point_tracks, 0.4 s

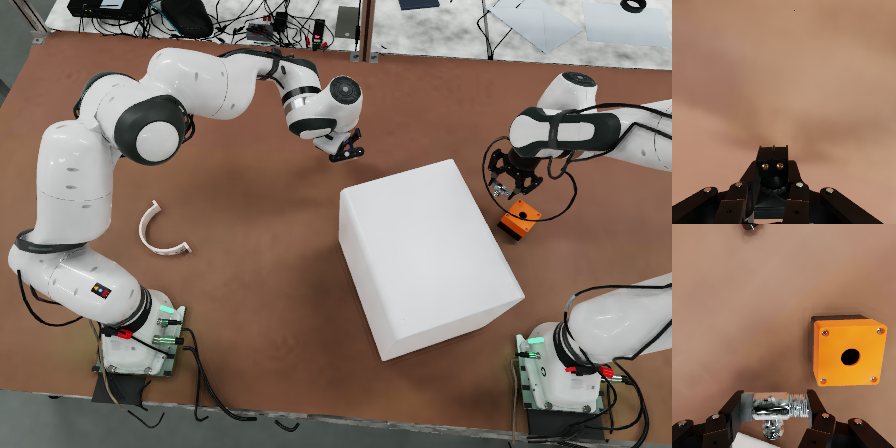R 447 -95 1168, -12 56 82, 72 62 -31, 58. L -1 -223 1283, -7 20 98, -96 25 -12, 27. Camera 1134, 1 -43 -90
0: (523.1, 158.5, 1.070)
1: (489.8, 180.4, 1.181)
2: (514.0, 197.6, 1.156)
10: (338.8, 132.0, 1.166)
11: (328.1, 150.3, 1.280)
12: (343.4, 146.7, 1.286)

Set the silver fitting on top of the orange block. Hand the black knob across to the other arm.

0: (547.7, 167.8, 1.049)
1: (517.3, 193.0, 1.154)
2: (529.5, 201.7, 1.143)
10: (361.6, 128.1, 1.166)
11: (353.7, 144.5, 1.283)
12: (360.4, 143.6, 1.285)
